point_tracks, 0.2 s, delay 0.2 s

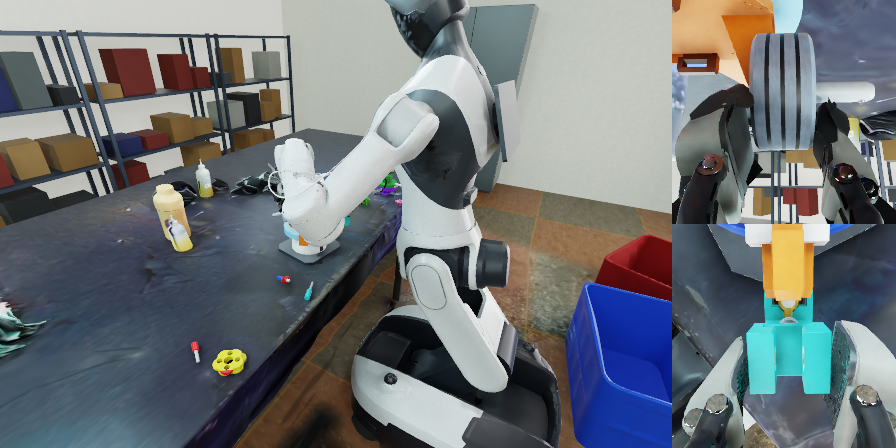R 39 -45 1286, -45 86 24, -40 -44 81, 44. L -170 -58 1172, -20 55 81, -91 19 -36, 32. Camera 684, 0 -88 -47
0: (361.1, 184.1, 1.257)
1: (349.9, 215.6, 1.260)
2: (342.8, 208.8, 1.311)
10: (290.1, 185.0, 1.075)
11: (279.6, 208.6, 1.163)
12: (294.2, 206.0, 1.182)

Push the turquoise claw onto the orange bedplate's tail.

0: (360.4, 184.2, 1.256)
1: (346.7, 213.3, 1.277)
2: (344.5, 211.1, 1.293)
10: (290.0, 184.9, 1.075)
11: (284.1, 207.7, 1.169)
12: (289.7, 206.7, 1.176)
